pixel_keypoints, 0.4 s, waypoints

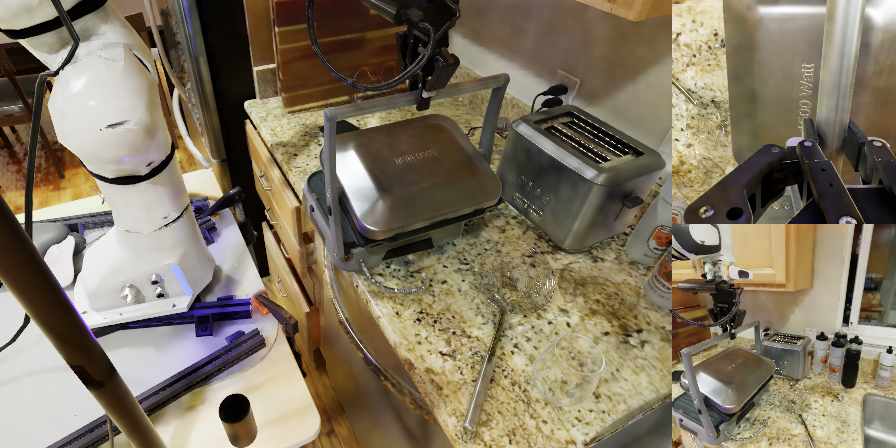R 130 -197 688, 0 74 68, -40 -62 68, 21. Camera 664, 0 -73 -68

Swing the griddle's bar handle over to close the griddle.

R561199608557311607552305584
